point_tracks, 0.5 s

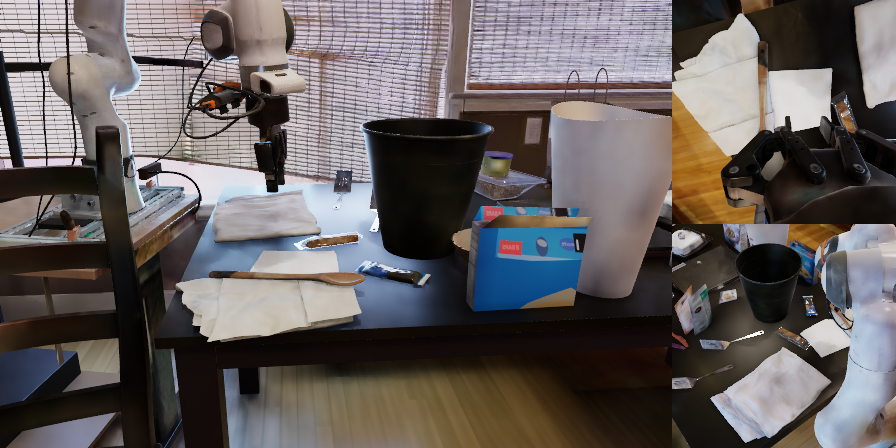R -116 -78 997, 5 93 36, 14 -36 92, 45. Camera 430, 0 -95 -32
0: (269.5, 120.0, 0.954)
1: (271.0, 188.2, 0.968)
2: (279.5, 178.2, 1.027)

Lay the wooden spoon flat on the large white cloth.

0: (279.3, 183.3, 0.913)
1: (276.9, 253.1, 0.925)
2: (286.6, 242.1, 0.977)
